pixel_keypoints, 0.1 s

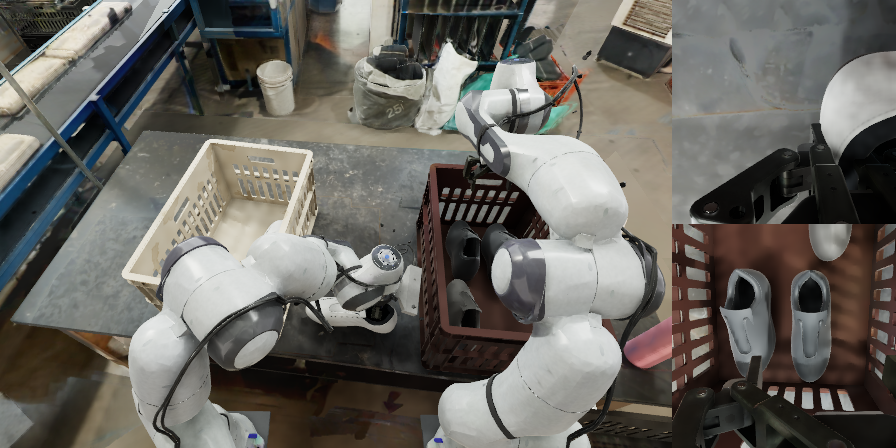R 426 -95 995, 13 74 66, -98 1 18, 88. L 131 249 1106, 5 50 86, -22 85 -48, 8. Camera 1112, -2 -61 -79

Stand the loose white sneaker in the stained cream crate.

R660392500675448499630450501 L544577424541606432544598428
